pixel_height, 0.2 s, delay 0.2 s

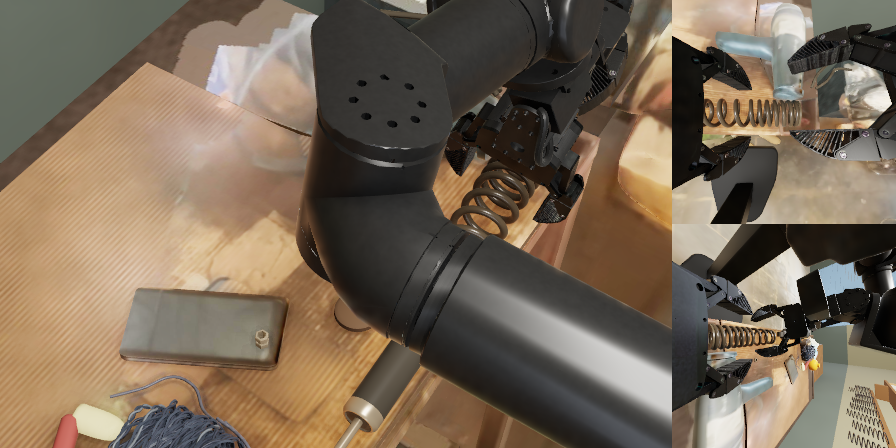R 206 764 790, -43 50 -75, -86 3 52, 83. L 173 833 723, -4 95 32, 84 20 -50, 85. Camera 885, 0 78 63, 100 0 0

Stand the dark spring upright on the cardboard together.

R535101113500500500501 L500193040500500500501
